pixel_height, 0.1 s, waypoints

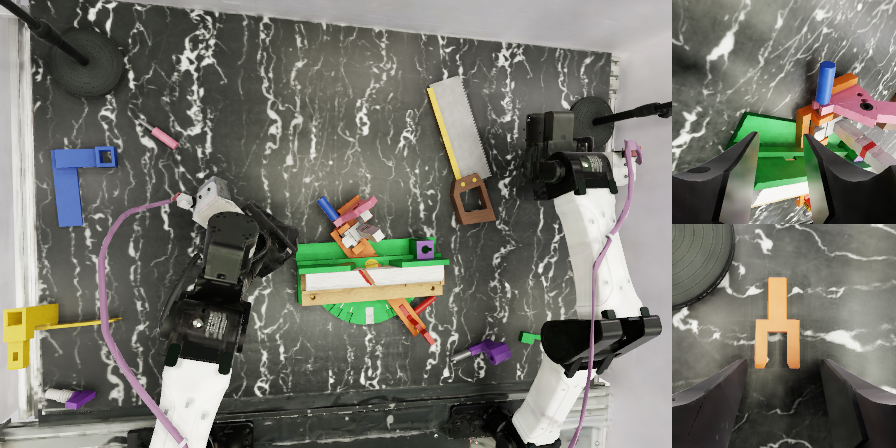R 582 704 56, 84 54 6, 8 -1 -100, 57. L 25 639 -61, 34 83 44, 67 -54 51, 33. Camera 723, 18 98 -7, 98 -18 0

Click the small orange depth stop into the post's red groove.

R560169025503500502501 L283236084501499499502
